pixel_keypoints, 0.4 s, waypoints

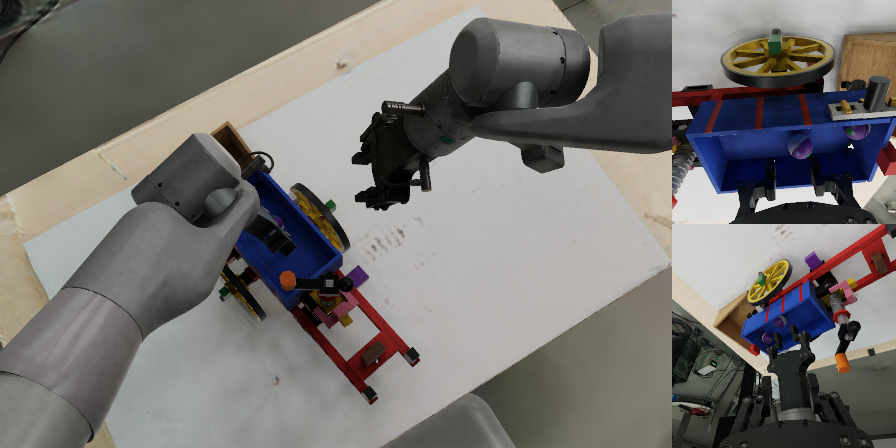R 32 -49 771, -37 25 89, 8 97 -24, 34. L -81 3 931, 20 16 97, -65 -72 26, 32. Camera 1038, 0 -31 -95

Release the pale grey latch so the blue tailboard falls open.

R587365500529394499534462501 L367455478386472481410513482
